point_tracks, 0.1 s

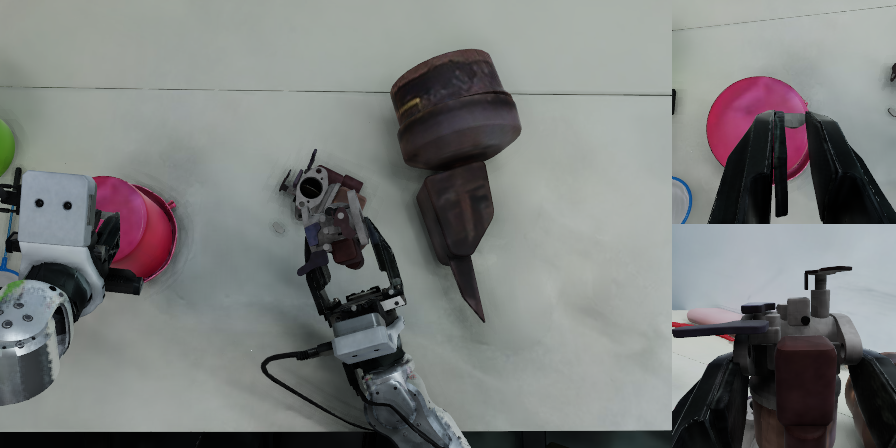R 4 12 602, -32 -94 -10, 94 -31 -16, 54. L -211 -4 567, 1 -53 85, 99 13 6, 14. Camera 721, 3 -23 -97
0: (379.7, 351.9, 0.614)
1: (304.2, 248.5, 0.608)
2: (376.7, 225.1, 0.596)
10: (50.1, 303.3, 0.465)
11: (122.7, 221.8, 0.568)
12: (84.1, 217.0, 0.566)

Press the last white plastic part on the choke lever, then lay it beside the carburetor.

0: (379.8, 351.8, 0.614)
1: (323.8, 242.2, 0.605)
2: (356.5, 231.6, 0.599)
10: (39.6, 324.6, 0.437)
11: (141.2, 247.9, 0.540)
12: (120.6, 237.7, 0.540)
